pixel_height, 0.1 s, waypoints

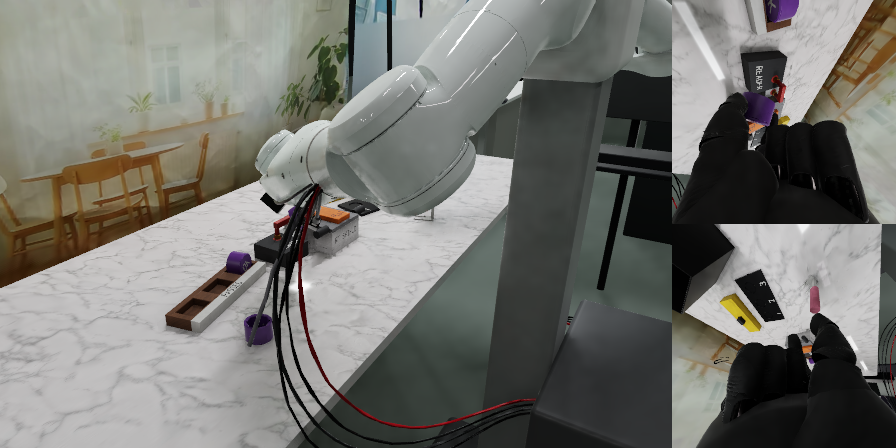R 245 301 1231, -10 92 -38, 98 3 -18, 32, tips 2 -116 201, 1 -160 200, -9 -122 125, 3 -126 100, 12 -121 79. L -79 374 943, -7 95 29, -16 -30 94, 41, tips -28 113 221, -22 163 202, -22 125 120, -8 126 111, 4 126 102. Camera 496, 0 39 92, 100 1 0

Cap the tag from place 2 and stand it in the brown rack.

R441138195499500500502t501499499i501501499 L258224120488523536485t499499500i499501500
